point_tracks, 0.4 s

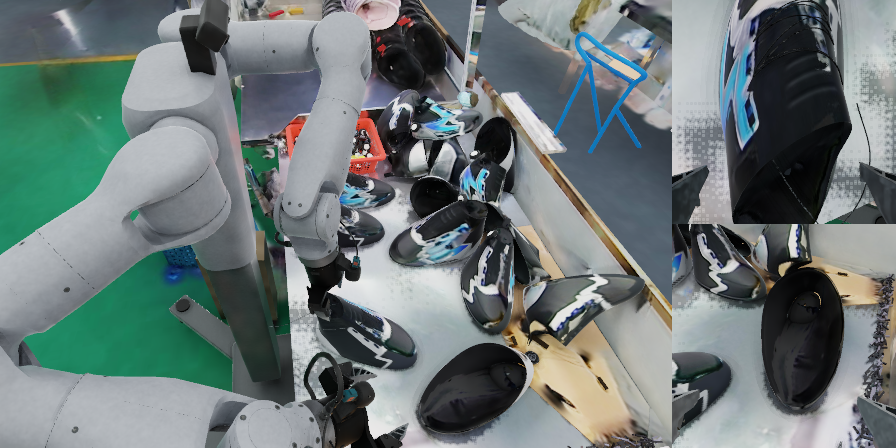R 80 275 621, 71 8 70, 50 64 -58, 82. L -11 162 838, 17 70 70, -28 71 -65, 82. Camera 850, 0 -67 -74
0: (331.9, 420.9, 0.537)
1: (369.2, 372.6, 0.651)
2: (406.6, 431.6, 0.591)
10: (319.8, 265.0, 0.755)
11: (323.8, 321.8, 0.805)
12: (337.5, 281.4, 0.871)

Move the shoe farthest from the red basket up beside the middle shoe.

10: (320.1, 270.3, 0.768)
11: (324.0, 326.0, 0.818)
12: (337.5, 285.5, 0.884)
